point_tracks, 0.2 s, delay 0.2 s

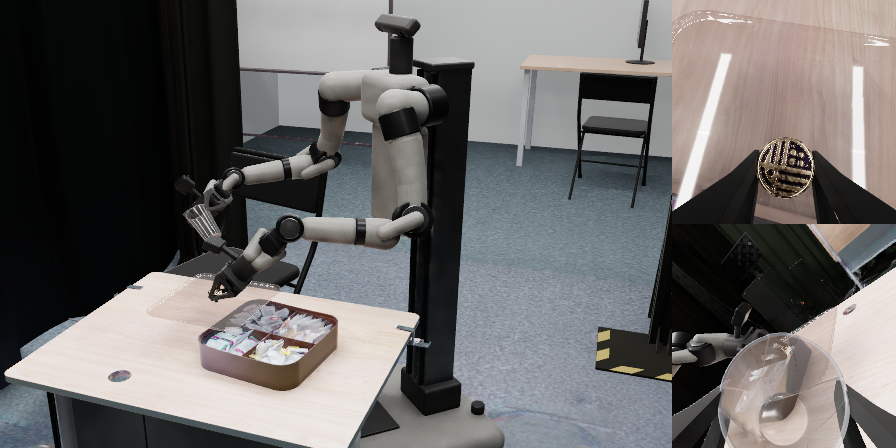R -370 -22 2009, -5 30 -95, -72 65 24, 63. L -285 165 1761, -70 59 41, 24 -35 91, 32. Base. Camera 869, 0 -94 -34
0: (209.3, 204.0, 2.123)
1: (210.0, 206.1, 1.999)
2: (189.3, 225.9, 2.019)
10: (248.8, 264.7, 1.712)
11: (220.3, 288.5, 1.785)
12: (211.8, 298.0, 1.737)
base: (0.000, 0.000, 0.000)

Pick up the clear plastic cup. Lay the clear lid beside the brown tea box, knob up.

0: (202.7, 207.5, 2.132)
1: (200.9, 202.3, 2.007)
2: (183.0, 225.1, 2.021)
10: (218.2, 258.6, 1.763)
11: (189.5, 283.3, 1.828)
12: (183.1, 290.5, 1.790)
